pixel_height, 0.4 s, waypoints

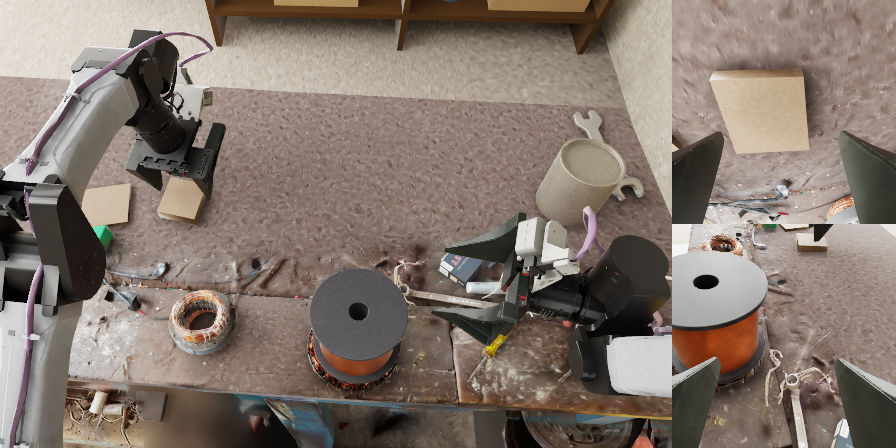R 143 581 294, -96 2 29, 29 -8 95, 87. L -253 655 507, 12 97 20, 97 -7 -24, 87. Camera 715, 0 84 55, 100 0 0

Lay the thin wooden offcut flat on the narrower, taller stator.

R449280134500500500500 L156183056501540514501
